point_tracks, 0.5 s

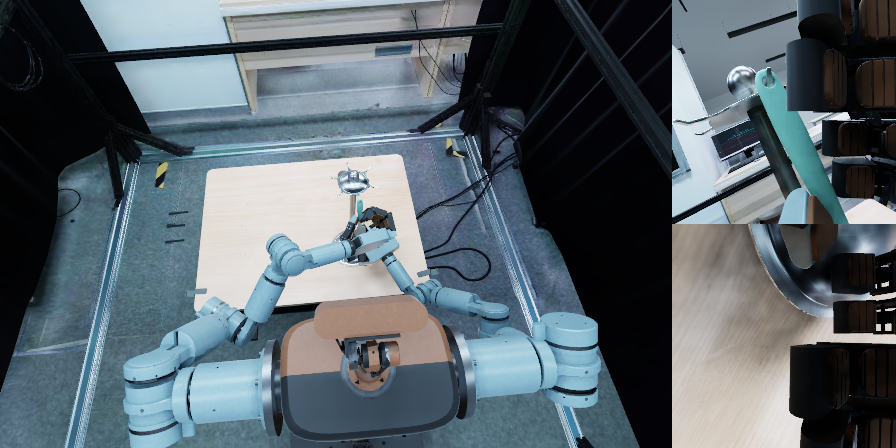R 103 72 1365, 7 29 95, 12 95 -30, 14, tips -72 -81 100, -70 -101 105, -49 -116 107, -14 -82 62, 5 -92 53. L 74 -31 1080, -34 -87 36, 94 -30 14, 12, tips -73 84 99, -70 109 105, -43 109 98, -12 82 61, 8 91 52. Camera 1238, -2 -50 -87
0: (365.0, 235.3, 1.251)
1: (364.4, 239.6, 1.370)
2: (365.8, 248.9, 1.360)
3: (-0.072, -0.081, 0.100)
4: (-0.070, -0.101, 0.105)
5: (-0.049, -0.116, 0.107)
6: (-0.014, -0.082, 0.062)
7: (0.005, -0.092, 0.053)
10: (378.6, 251.3, 1.036)
11: (367.7, 211.2, 1.082)
12: (357.1, 214.6, 1.078)
13: (-0.073, 0.084, 0.099)
14: (-0.070, 0.109, 0.105)
15: (-0.043, 0.109, 0.098)
16: (-0.012, 0.082, 0.061)
17: (0.008, 0.091, 0.052)

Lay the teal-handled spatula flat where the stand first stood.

0: (365.0, 235.3, 1.251)
1: (364.4, 239.3, 1.371)
2: (365.8, 249.2, 1.360)
3: (-0.073, -0.080, 0.101)
5: (-0.049, -0.116, 0.106)
10: (378.8, 256.5, 1.025)
11: (369.1, 215.6, 1.072)
12: (359.4, 218.3, 1.068)
15: (-0.043, 0.106, 0.097)
17: (0.008, 0.092, 0.053)
